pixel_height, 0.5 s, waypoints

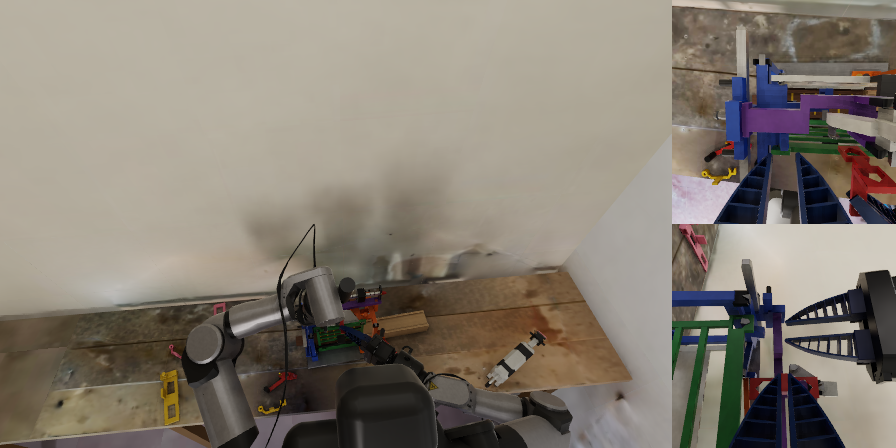R -4 968 423, -82 -5 57, 3 -100 -3, 4. L -80 949 445, -11 96 25, 98 6 21, 20. Camera 1203, -2 76 65, 100 3 0

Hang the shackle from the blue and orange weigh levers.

R342327228498501492496 L319319249496504513501
